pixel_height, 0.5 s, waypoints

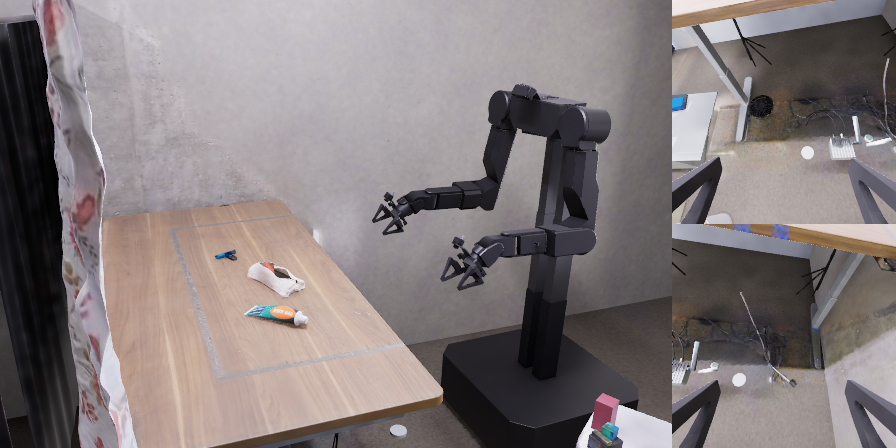R 170 799 2163, -81 55 -20, -33 -15 93, 99. L 360 802 1670, -75 56 -35, -32 16 93, 99. Base. Camera 799, 0 34 94, 100 0 0

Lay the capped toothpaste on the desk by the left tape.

R380224010 L452279007500500500499 B500500500
